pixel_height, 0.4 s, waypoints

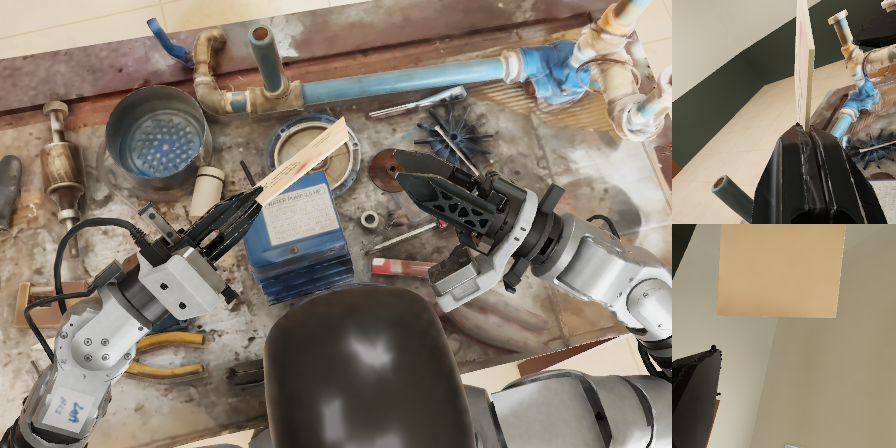R 58 495 224, -89 -23 40, -6 -80 -59, 79. L -69 524 210, 73 -10 67, 61 53 -59, 1. Camera 768, 0 94 34, 100 0 0

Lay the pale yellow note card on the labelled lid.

R410169274498500501501 L202221219532470574499
